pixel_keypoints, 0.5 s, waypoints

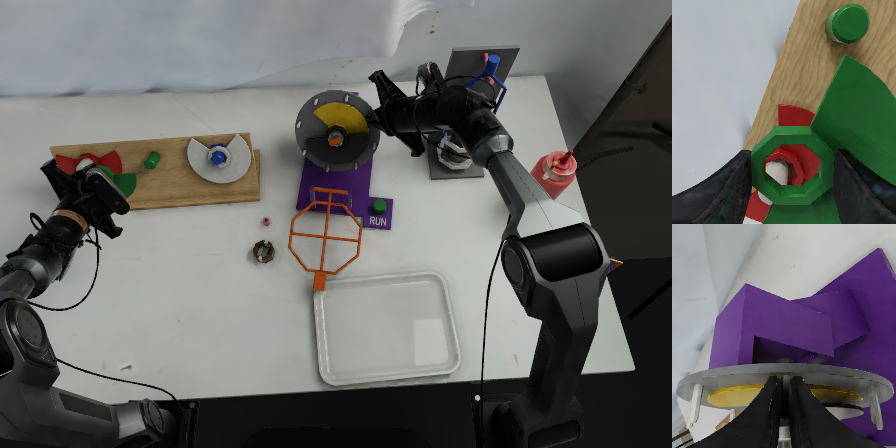R 72 -198 845, -52 -15 84, 52 73 45, 5. L -436 -82 838, -6 -60 80, 42 71 57, 42. Camera 871, -1 -42 -91

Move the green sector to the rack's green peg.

R580333498534333499540346496 L273481500306444499288412509
